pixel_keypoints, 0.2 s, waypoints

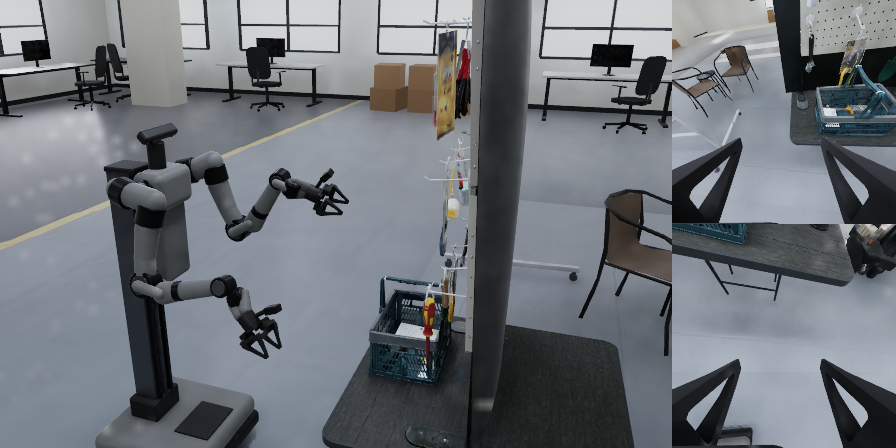R -192 377 1768, 63 77 -12, -33 12 -94, 89. L 23 -61 2069, 91 41 -5, -25 45 -86, 89. Base. Camera 1029, 0 -94 -34

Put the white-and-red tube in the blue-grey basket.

R412636498444675498428691498 L475436487503464486510445487 B500500500
